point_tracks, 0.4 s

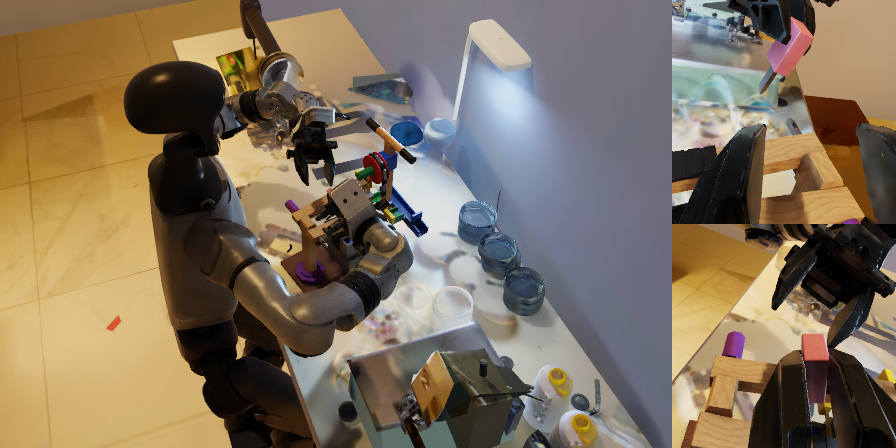R -3 -47 1101, -50 -50 71, 79 -60 13, 9. L -30 -77 1154, 17 82 -55, -95 -1 -32, 37. Camera 1028, 0 -67 -75
0: (372.8, 232.8, 1.016)
1: (327.4, 201.4, 1.099)
2: (341.4, 190.9, 1.103)
10: (308.4, 129.6, 1.220)
11: (303.0, 179.7, 1.145)
12: (334.3, 180.8, 1.163)

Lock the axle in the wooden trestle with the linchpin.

0: (369.2, 254.9, 1.020)
1: (323.0, 217.1, 1.095)
2: (333.0, 211.5, 1.101)
10: (308.3, 129.6, 1.220)
11: (302.8, 179.7, 1.145)
12: (334.3, 180.8, 1.163)
